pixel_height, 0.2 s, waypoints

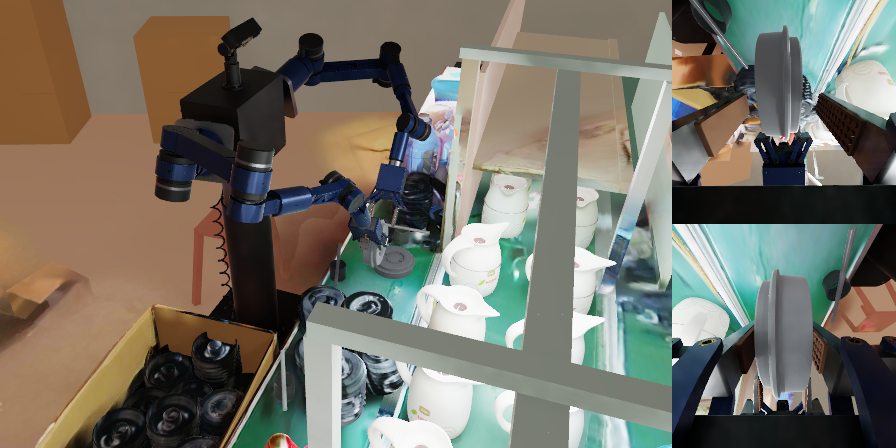R 112 1064 1446, 20 82 54, -94 0 34, 42. L 141 1035 1522, -24 75 -62, 93 0 -36, 66. Base. Camera 1283, 0 56 83, 100 0 0

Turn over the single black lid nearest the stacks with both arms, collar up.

R373244219500501501458 L379230231500501500501 B500500500
